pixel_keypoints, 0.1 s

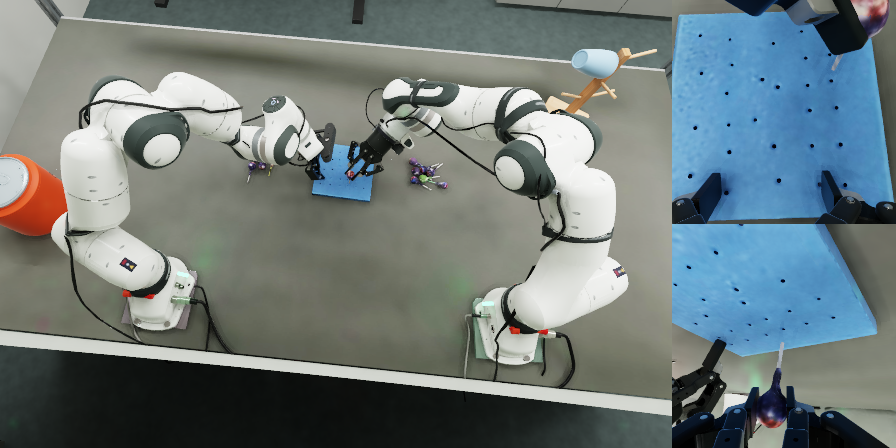R 49 -159 1245, -64 68 36, 71 70 -9, 26. L -42 -195 1333, 35 36 86, -14 93 -33, 85. Camera 1206, 2 -34 -94

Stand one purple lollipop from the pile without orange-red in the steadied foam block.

R539385500512424499516431501
